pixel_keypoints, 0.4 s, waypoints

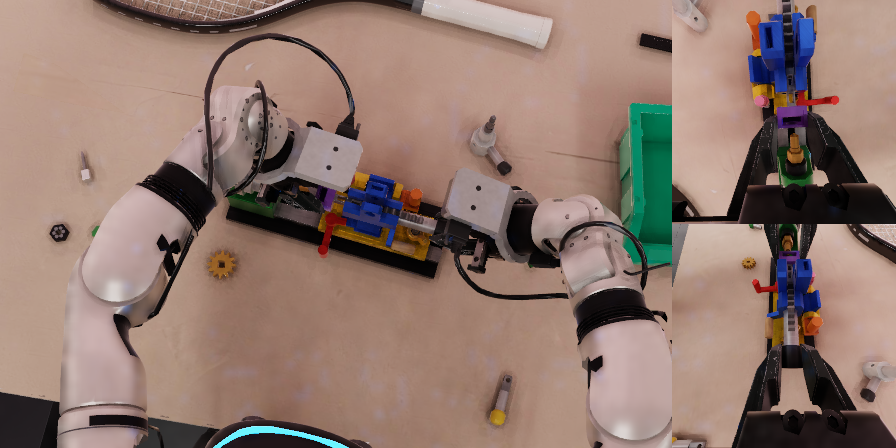R 113 5 894, -68 0 73, 29 -92 27, 20. L -14 -32 906, 47 40 79, -33 91 -26, 28. Camera 936, 0 -28 -96

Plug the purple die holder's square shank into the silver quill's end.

R700508500602519503606494497 L432379500488470504494446496
